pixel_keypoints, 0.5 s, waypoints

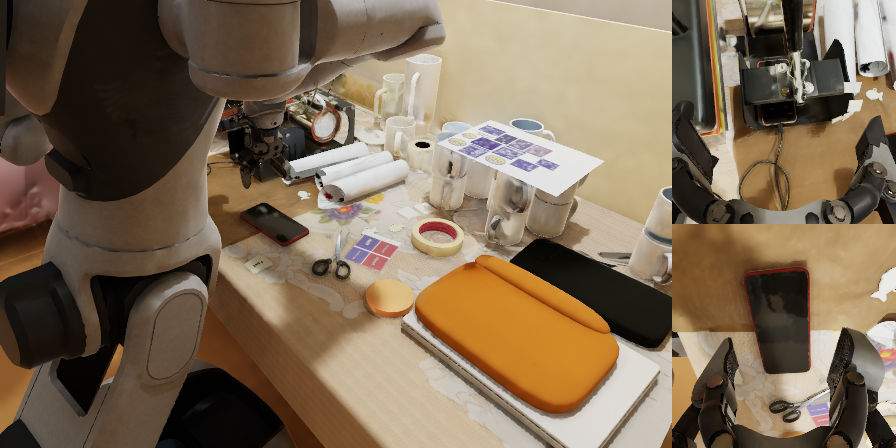R -160 -97 1062, -13 74 66, 77 -35 53, 80. L -273 -342 1184, 72 23 66, 51 47 -72, 121. Camera 617, 1 -83 -56

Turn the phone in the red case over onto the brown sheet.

R436412513408484514448457525
